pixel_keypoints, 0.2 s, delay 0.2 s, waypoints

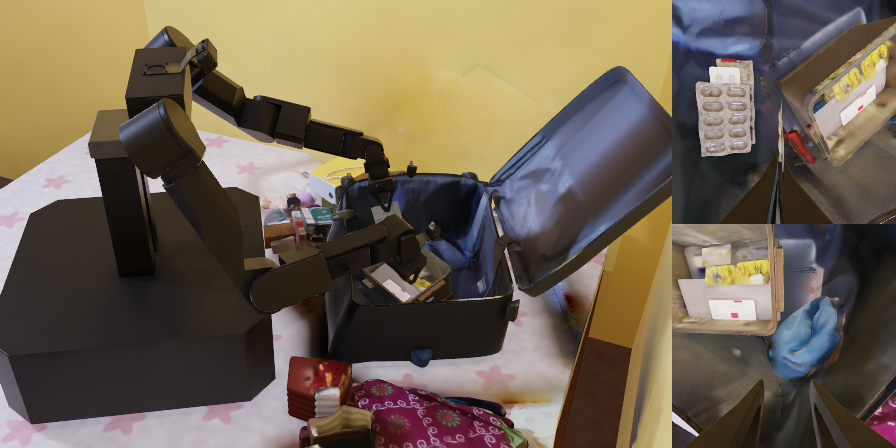R 169 122 1741, 20 61 77, 57 56 -60, 35. L 142 -45 2061, 24 94 26, -4 28 -96, 0. Camera 1318, 0 -83 -56

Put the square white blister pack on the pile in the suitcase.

R564528487563562490579585487 L540423519549483521549482517
